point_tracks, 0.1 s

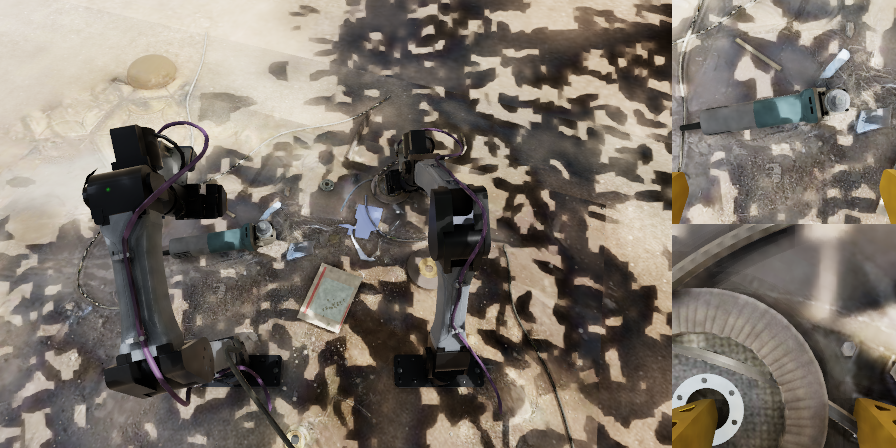R 199 -114 1088, -1 7 100, 99 -13 2, 63. L -283 -42 732, 1 0 100, 100 -2 -1, 93. Camera 926, -2 -47 -88
0: (413.0, 176.9, 0.969)
1: (390.0, 186.6, 1.088)
2: (418.1, 183.0, 1.089)
10: (163.1, 198.5, 0.612)
11: (220.6, 201.9, 0.731)
12: (163.2, 203.3, 0.732)

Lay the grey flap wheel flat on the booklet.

0: (412.9, 178.0, 0.972)
1: (389.8, 187.8, 1.090)
2: (418.1, 184.2, 1.092)
10: (163.1, 198.6, 0.612)
11: (220.6, 201.9, 0.731)
12: (163.2, 203.3, 0.732)
